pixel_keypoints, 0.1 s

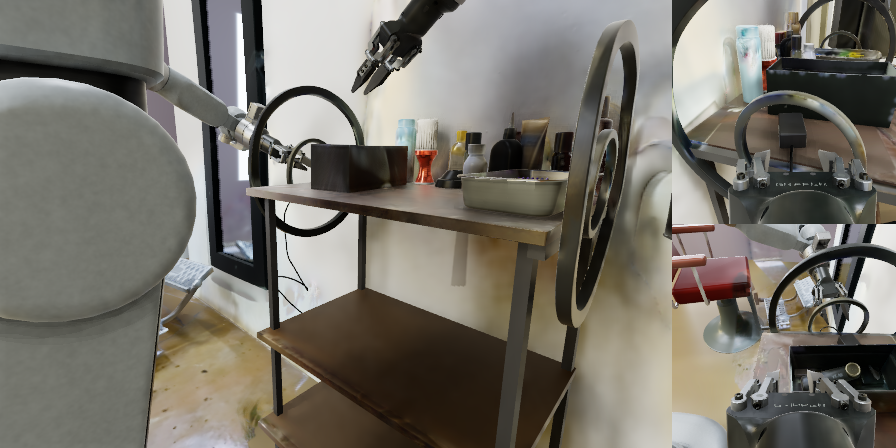R 46 -243 619, -57 52 63, 67 -15 73, 33. L -68 -152 930, 81 48 -32, -46 18 -87, 60. Camera 83, 0 -98 -21

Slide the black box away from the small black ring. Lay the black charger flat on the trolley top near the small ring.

R573210500515294497535300503 L427371497453400496470399512
